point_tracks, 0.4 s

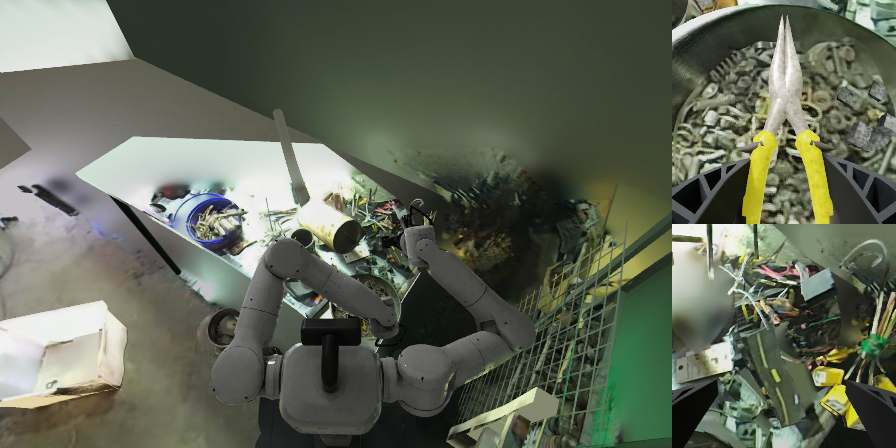R 218 55 1226, -3 -3 100, 99 -12 3, 89. L 104 291 1257, -9 14 99, 98 -18 11, 54. Camera 1273, -2 -56 -83
0: (409.6, 243.4, 1.106)
1: (385.0, 242.3, 1.225)
2: (417.2, 238.3, 1.228)
10: (372.9, 312.1, 1.139)
11: (376.7, 306.5, 1.262)
12: (356.0, 311.0, 1.253)

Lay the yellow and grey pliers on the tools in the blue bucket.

10: (373.3, 308.6, 1.120)
11: (373.3, 303.9, 1.241)
12: (360.4, 306.7, 1.236)
